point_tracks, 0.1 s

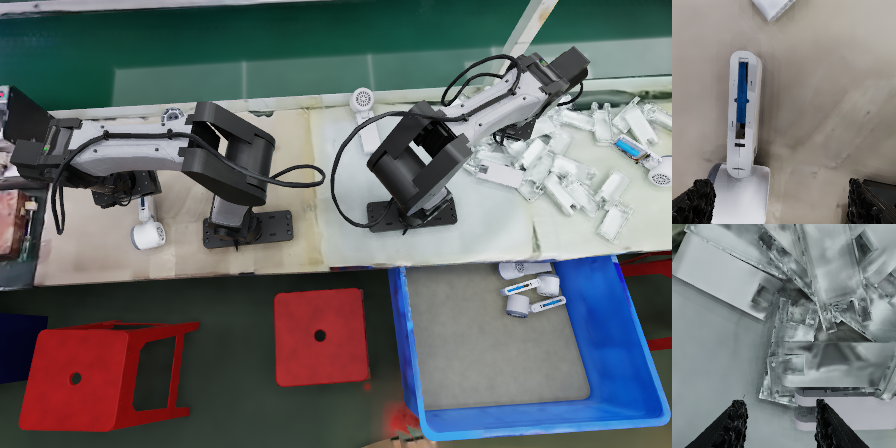R 334 -204 820, 11 -3 99, 95 30 -10, 35. L -392 -70 780, -8 7 99, 96 -28 9, 65. Camera 859, 0 -28 -96
0: (513.9, 112.3, 0.700)
1: (481.5, 123.5, 0.822)
2: (507.5, 130.6, 0.817)
10: (110.8, 177.8, 0.661)
11: (161.8, 183.3, 0.784)
12: (119.4, 194.8, 0.776)

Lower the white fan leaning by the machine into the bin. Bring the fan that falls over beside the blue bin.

0: (496.2, 100.8, 0.711)
1: (464.8, 114.8, 0.832)
2: (490.8, 121.2, 0.828)
10: (95.0, 196.4, 0.651)
11: (150.6, 197.7, 0.774)
12: (107.4, 207.1, 0.768)
